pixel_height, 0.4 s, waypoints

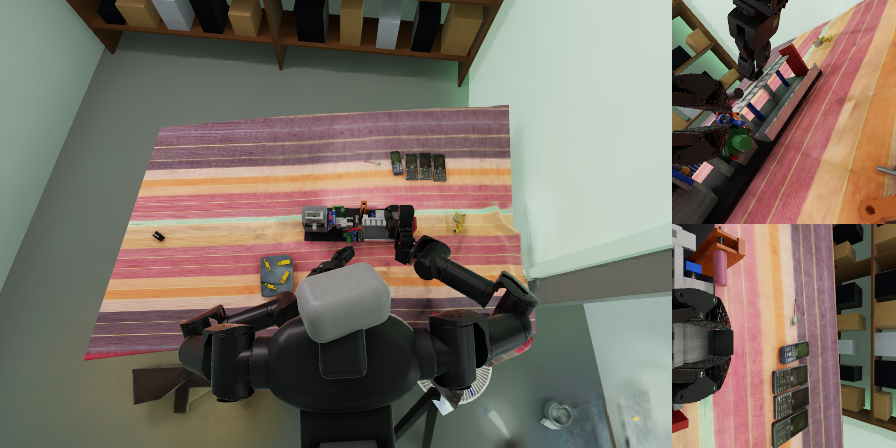R 210 1191 434, 1 60 80, 100 1 -2, 30. L 31 1162 266, 48 55 68, -76 65 1, 13. Camera 1286, -1 96 30, 100 2 0

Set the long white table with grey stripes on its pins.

R392208096500500501470 L350248124500500500499
